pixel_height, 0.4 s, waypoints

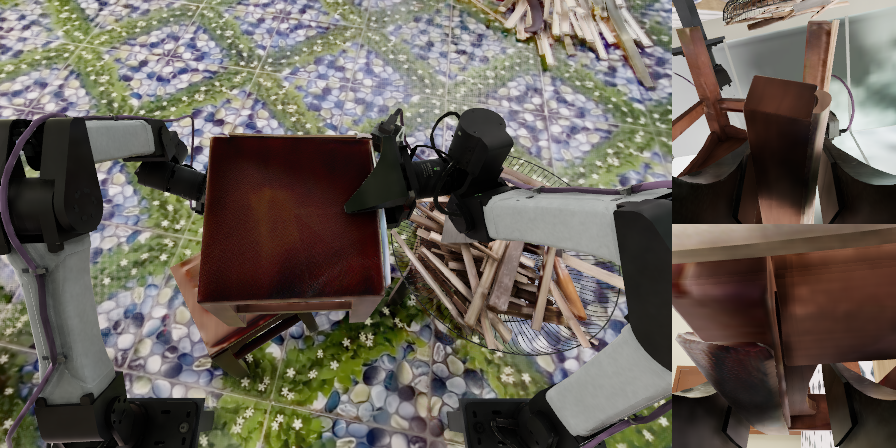R 31 420 246, -99 2 -17, 0 100 8, 52. L -156 559 358, 91 39 -11, 20 -18 96, 39. Camera 986, 1 88 47, 100 -2 0

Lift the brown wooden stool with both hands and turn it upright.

R362194606491503503459 L256194445487501488461
